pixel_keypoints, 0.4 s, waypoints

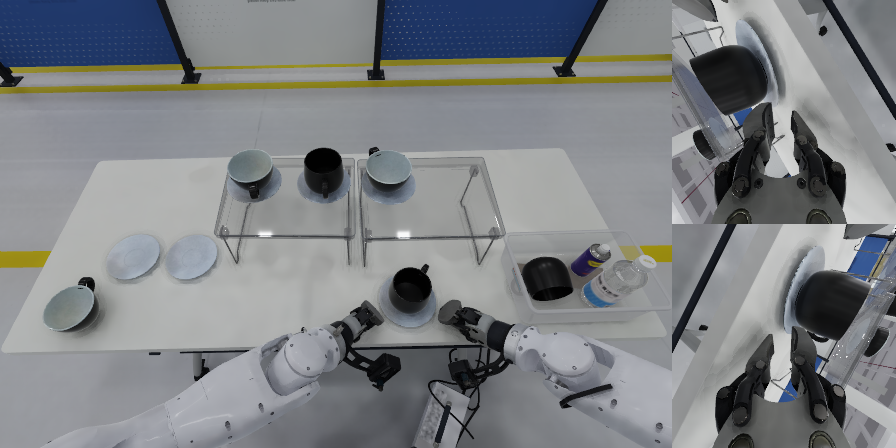R 246 202 771, -59 -13 80, -51 -71 -49, 22. L 80 204 774, 61 -14 78, -48 72 50, 22. Camera 780, -2 -57 -82

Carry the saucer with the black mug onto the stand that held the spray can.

R652662516606639513599625517 L511662515539639511548626515
